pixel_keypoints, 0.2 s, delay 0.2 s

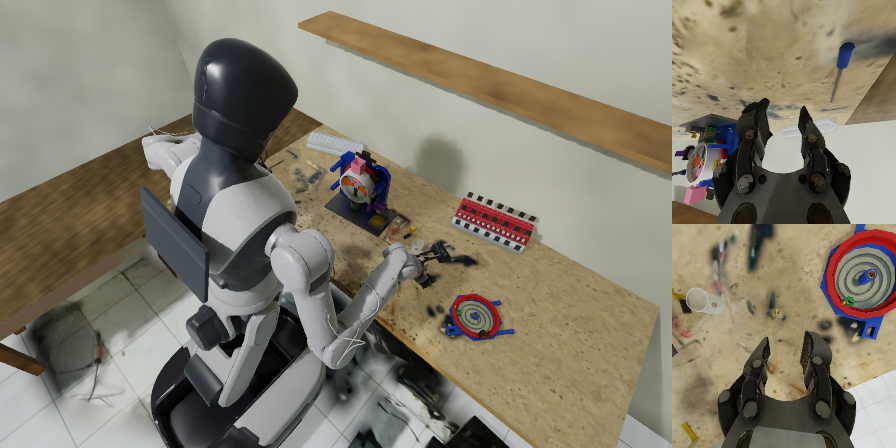R 333 193 1205, 57 30 77, 36 75 -56, 44. L -340 -257 1605, 36 44 83, -42 -72 56, 37. Camera 1164, 0 -63 -77

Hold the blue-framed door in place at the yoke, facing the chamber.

R595583477603586475610605478 L414393511423412511427421512
